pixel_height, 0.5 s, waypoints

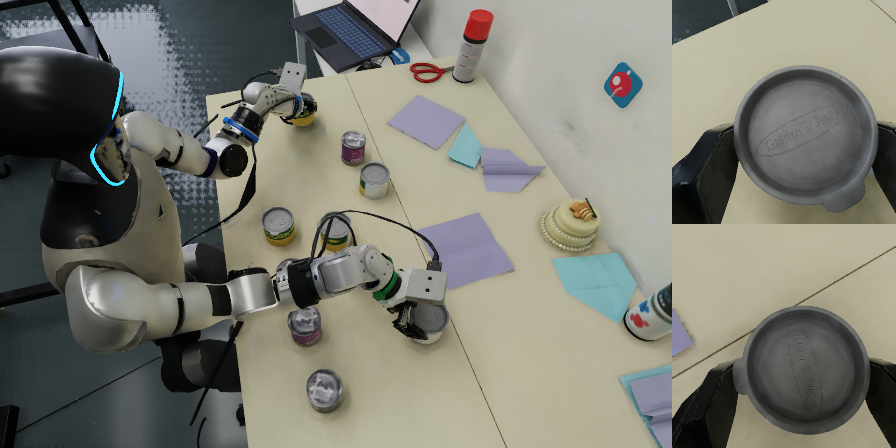R 156 669 255, 68 70 -22, -30 -1 -95, 68. L -88 669 799, 18 65 74, 97 2 -25, 64. Camera 724, 0 83 55, 100 0 0

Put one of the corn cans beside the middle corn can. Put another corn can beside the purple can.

R424306067501488501459 L301104062500510500459
